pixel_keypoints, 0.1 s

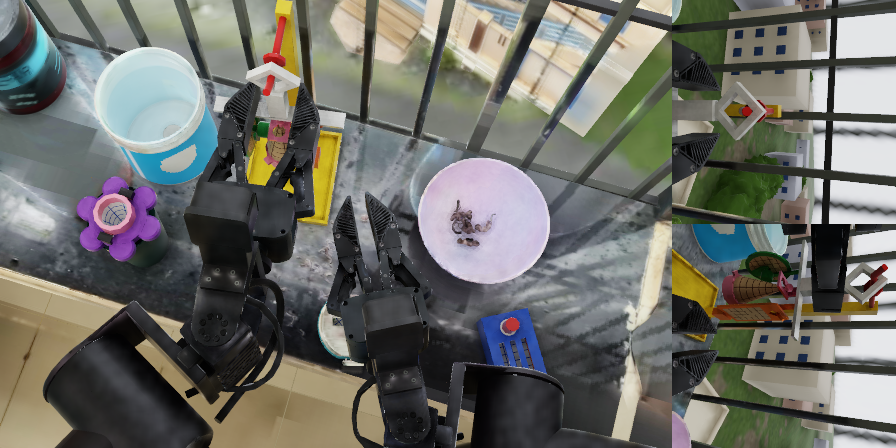R 26 -14 793, -16 -83 54, 98 -18 1, 15. L -56 -122 719, 15 -89 44, 99 14 -5, 39. Camera 891, 0 -29 -96

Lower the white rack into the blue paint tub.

R546630500508484500540476500 L417474502469317502414306502
